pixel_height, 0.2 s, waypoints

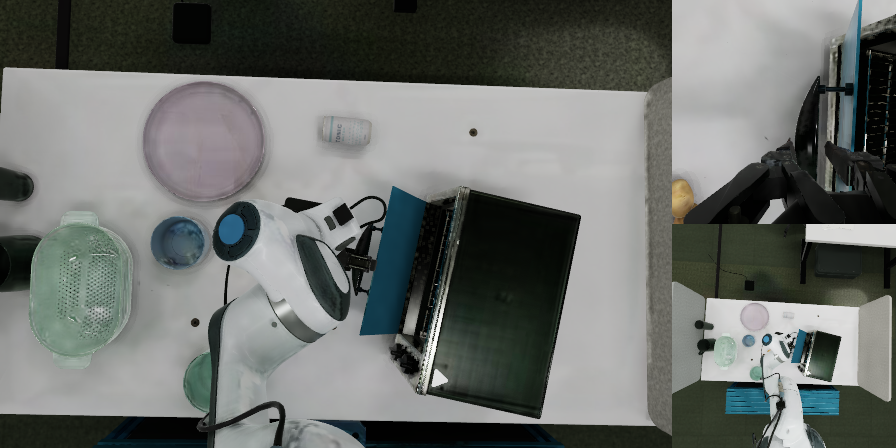R 67 809 -38, 45 89 -11, 87 -46 -19, 36. Camera 935, 3 100 4, 100 -3 0

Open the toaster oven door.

R349254075491501456501
